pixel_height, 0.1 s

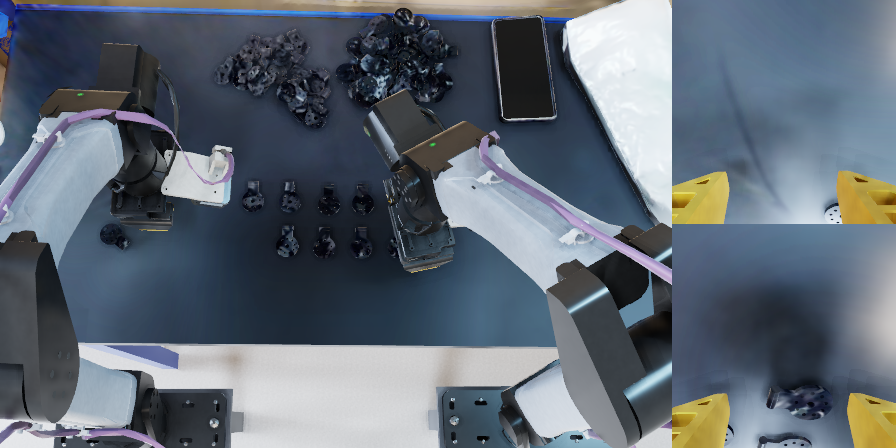R 95 823 232, -2 100 2, 21 3 -98, 58. L -223 810 276, -1 100 6, -3 6 -100, 51. Camera 854, 0 96 28, 100 0 0

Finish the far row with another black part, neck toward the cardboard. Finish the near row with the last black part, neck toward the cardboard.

R444208049502502501507 L126208055500510501500
